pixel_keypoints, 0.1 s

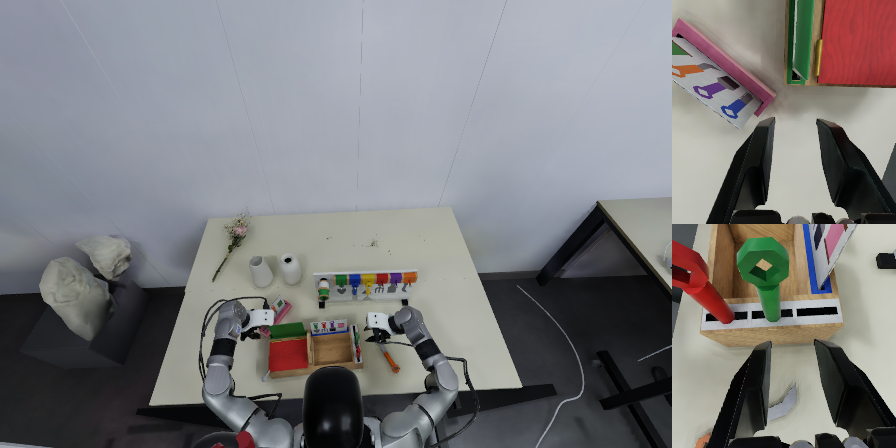R 105 369 982, -70 49 52, -4 -75 66, 29. L -251 357 972, 26 60 76, 11 76 -64, 30. Camera 1076, -3 -65 -76

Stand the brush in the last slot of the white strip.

R560643499536674512536648518 L406642500424675496425648503
